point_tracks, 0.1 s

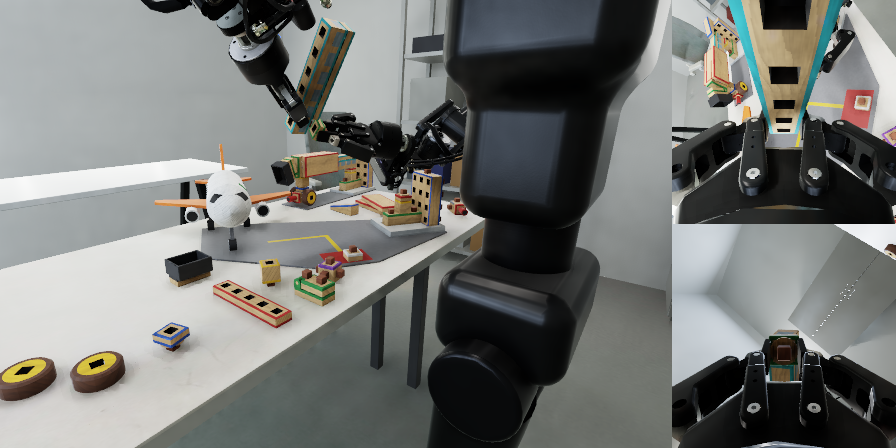R -28 -176 708, -90 -3 -44, 28 73 -63, 31. L -69 -193 662, 30 38 88, 48 73 -48, 32. Camera 296, 0 -96 -29
0: (375.4, 139.3, 0.760)
1: (317.9, 123.8, 0.724)
2: (324.8, 139.1, 0.692)
10: (265.7, 64.0, 0.557)
11: (303.7, 123.8, 0.649)
12: (291.0, 106.3, 0.674)

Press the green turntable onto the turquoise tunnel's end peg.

0: (375.3, 139.8, 0.761)
1: (319.8, 128.8, 0.715)
2: (322.6, 134.9, 0.702)
10: (265.8, 63.8, 0.557)
11: (299.8, 118.1, 0.657)
12: (294.9, 111.4, 0.667)
